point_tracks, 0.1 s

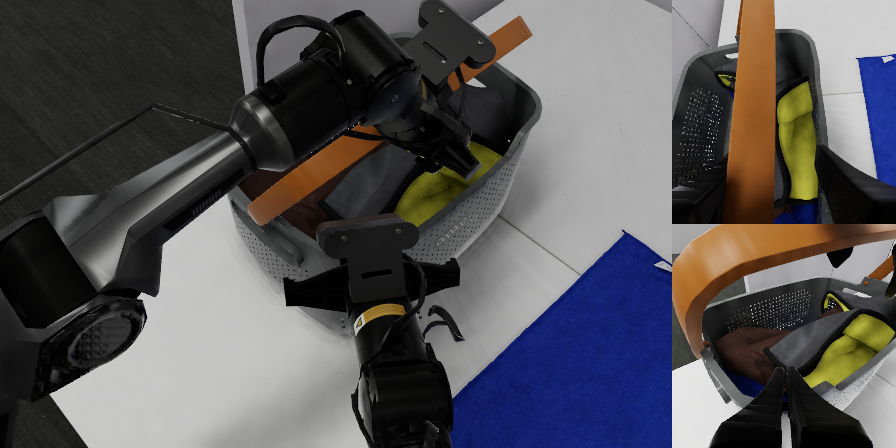R 25 15 694, -13 -54 83, 99 -11 8, 3. L 92 -99 701, 32 6 95, 67 69 -27, 57. Camera 769, 0 -60 -80
0: (381.4, 315.3, 0.594)
1: (348.9, 240.0, 0.693)
2: (371.4, 237.5, 0.695)
10: (398.3, 100.4, 0.587)
11: (452.1, 152.7, 0.690)
12: (398.8, 103.7, 0.711)

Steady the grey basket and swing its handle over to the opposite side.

0: (384.4, 320.3, 0.594)
1: (352.3, 244.9, 0.694)
2: (374.4, 242.4, 0.695)
10: (417.6, 119.5, 0.588)
11: (462.9, 167.7, 0.694)
12: (410.9, 117.4, 0.712)
